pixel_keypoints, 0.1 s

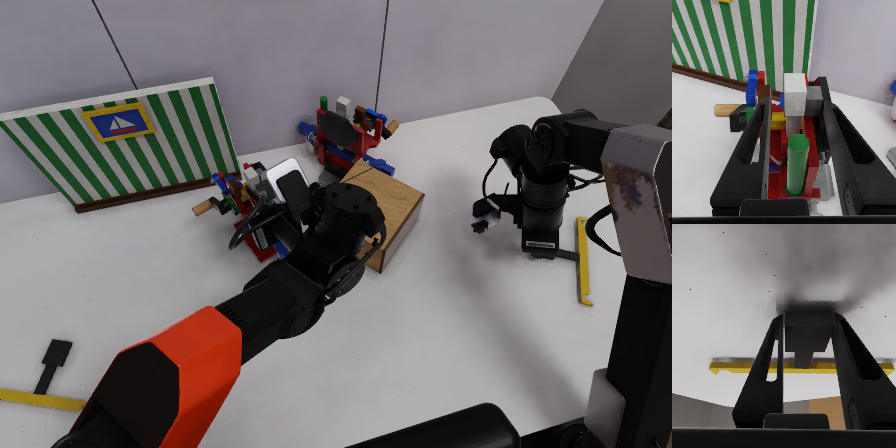R 343 39 740, 31 56 77, 25 -83 50, 28. L -105 -53 613, -58 -58 57, 80 -51 31, 32. Camera 663, 0 -52 -85

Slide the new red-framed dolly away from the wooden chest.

R704471500700542509700526491 L468514506437427505408452507
